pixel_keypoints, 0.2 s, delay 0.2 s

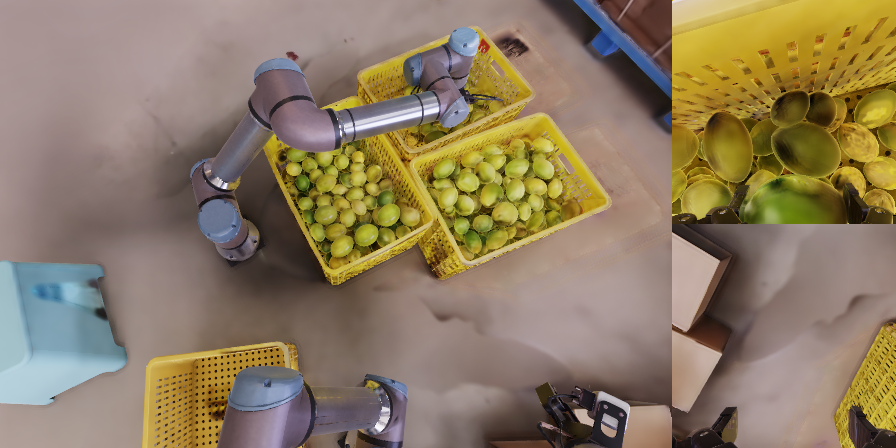R 438 355 649, 39 1 92, -57 -78 24, 88. L 362 -358 1161, 10 37 92, -97 25 1, 76. Camera 1158, 0 -32 -95

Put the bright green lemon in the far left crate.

R746833500750818499707737501 L612309510598349509614343509
